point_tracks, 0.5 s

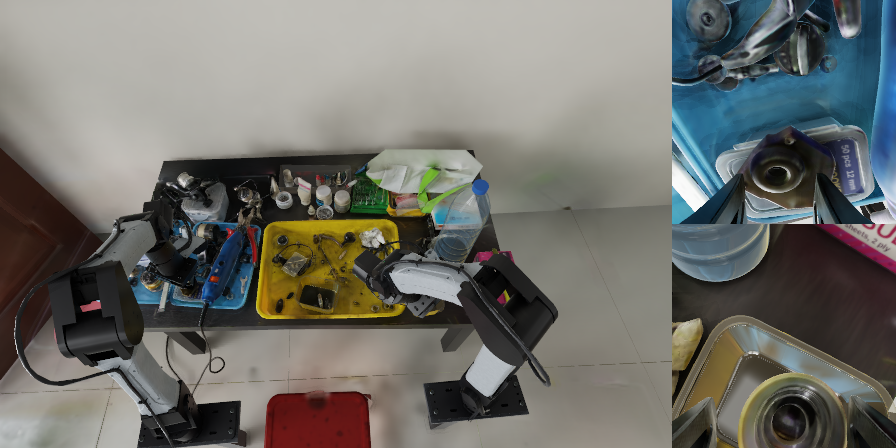R 217 161 927, 56 14 82, 57 65 -50, 65. L -379 146 954, 2 57 82, 93 28 -22, 35. Camera 925, -3 -55 -84
0: (404.7, 290.1, 0.829)
1: (413.3, 277.2, 0.949)
2: (437.3, 303.2, 0.906)
10: (166.0, 258.2, 0.856)
11: (194.0, 285.6, 0.948)
12: (175.4, 278.6, 0.960)

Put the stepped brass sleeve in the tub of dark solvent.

0: (394.0, 272.0, 0.788)
1: (398.6, 259.8, 0.911)
2: (425.6, 281.7, 0.875)
10: (155.1, 242.3, 0.819)
11: (185.4, 272.0, 0.912)
12: (166.2, 264.9, 0.924)
